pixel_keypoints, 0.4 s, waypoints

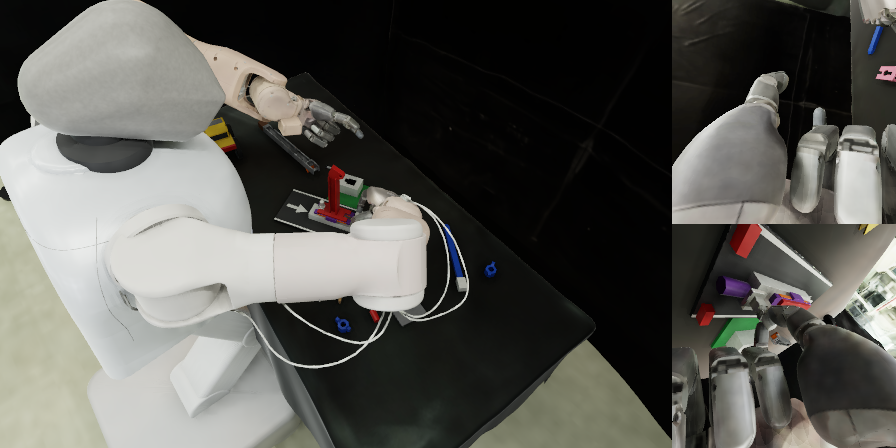R 51 -22 1139, -45 36 82, -44 71 -55, 10, tips -40 -88 195, -39 -103 193, -22 -78 97, -3 -80 91, 16 -85 80. L 47 -219 1084, 83 50 -26, 21 15 97, 51, tips -49 68 198, -47 129 199, -25 78 97, -3 80 93, 15 86 83. Camera 950, -1 -61 -79

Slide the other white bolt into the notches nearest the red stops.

R541456503519481501515489505t500500500i500500500 L479331500522372503517355497t500500500i500500500
